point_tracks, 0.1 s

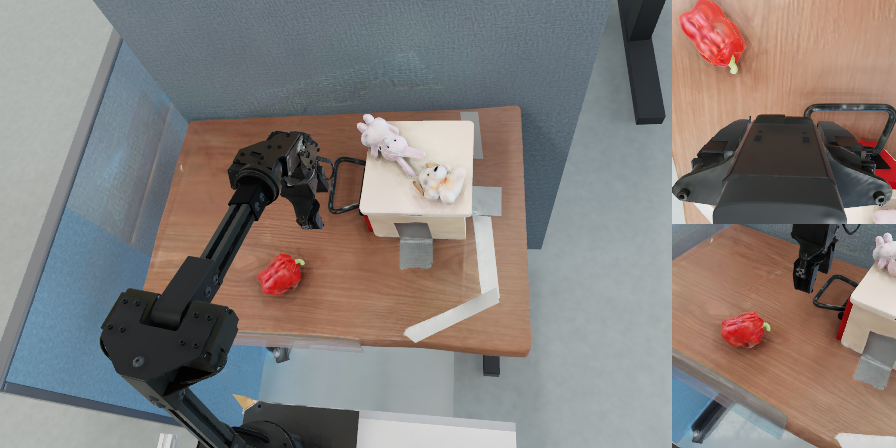R -27 -27 765, 20 43 88, 11 -90 41, 50. Camera 767, -22 -43 -88
0: (293.2, 159.2, 0.659)
1: (313.5, 227.5, 0.751)
2: (319.7, 182.9, 0.780)

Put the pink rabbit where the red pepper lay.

0: (312.7, 137.3, 0.650)
1: (327.9, 209.7, 0.741)
2: (340.5, 165.3, 0.768)
